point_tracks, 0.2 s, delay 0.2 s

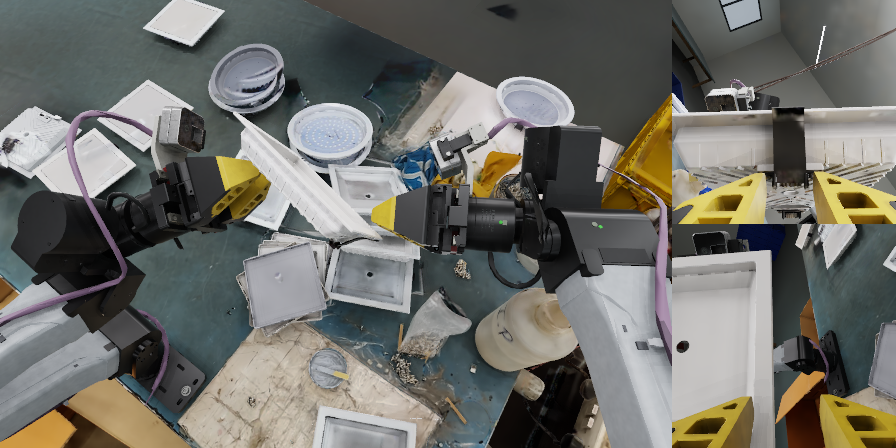R 55 -7 450, -96 -7 27, 26 12 96, 34. L -84 -50 408, 91 -34 -23, -27 -8 -96, 24. Camera 689, 0 -45 -89
0: (498.3, 225.2, 0.417)
1: (381.2, 214.6, 0.424)
2: (388.1, 221.0, 0.476)
10: (160.1, 215.6, 0.436)
11: (244.4, 170.9, 0.387)
12: (264.2, 179.3, 0.429)

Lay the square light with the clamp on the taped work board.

0: (485.4, 222.5, 0.409)
1: (366.3, 210.3, 0.416)
2: (375.4, 215.5, 0.469)
10: (160.1, 215.6, 0.436)
11: (250.1, 173.4, 0.399)
12: (259.2, 177.2, 0.418)
